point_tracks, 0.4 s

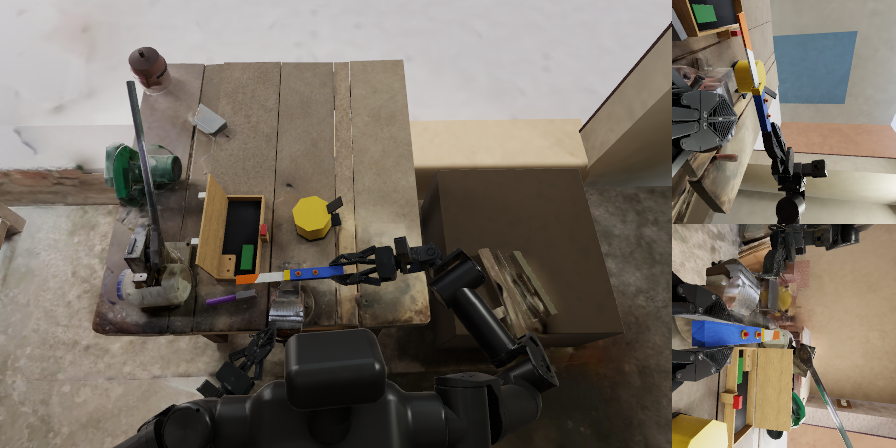R -4 124 1121, -98 15 15, -8 -91 40, 28. L -160 268 1060, 57 -73 38, 82 51 -26, 0. Camera 1265, 0 -41 -91
0: (380.1, 265.0, 1.103)
1: (335.3, 280.0, 1.111)
2: (333.9, 262.6, 1.130)
10: (239.8, 373.9, 1.014)
11: (274.8, 334.5, 1.058)
12: (268.4, 329.9, 1.063)

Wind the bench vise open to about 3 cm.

0: (380.1, 265.0, 1.103)
1: (334.9, 274.9, 1.116)
2: (334.3, 267.6, 1.124)
10: (228.8, 378.3, 1.041)
11: (260.3, 337.3, 1.087)
12: (253.9, 333.5, 1.093)
